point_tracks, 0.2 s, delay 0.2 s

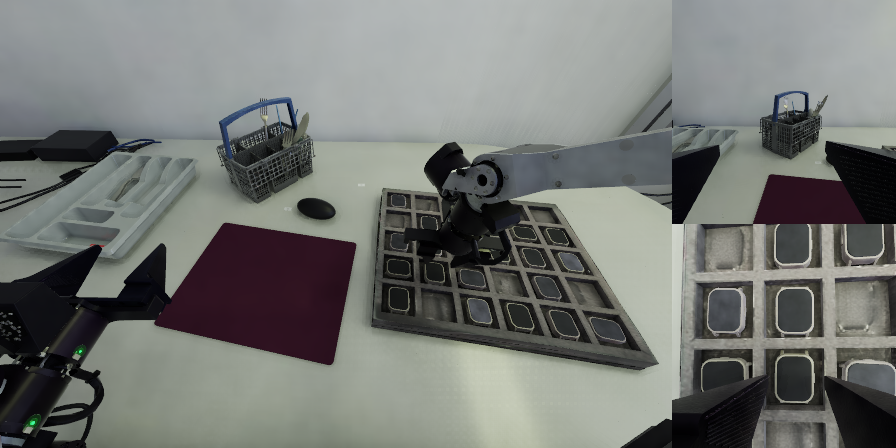R 203 72 500, 5 53 84, 99 11 -13, 46. L -285 39 349, 0 -70 71, 100 -2 -2, 88. Camera 481, -1 -69 -73
0: (463.4, 229.0, 0.399)
1: (423.2, 258.8, 0.505)
2: (458.3, 263.3, 0.496)
10: (57.4, 344.6, 0.264)
11: (164.9, 252.4, 0.349)
12: (86.4, 253.5, 0.350)

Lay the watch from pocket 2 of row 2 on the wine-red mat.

0: (463.3, 231.1, 0.395)
1: (422.9, 260.1, 0.501)
2: (457.5, 264.6, 0.493)
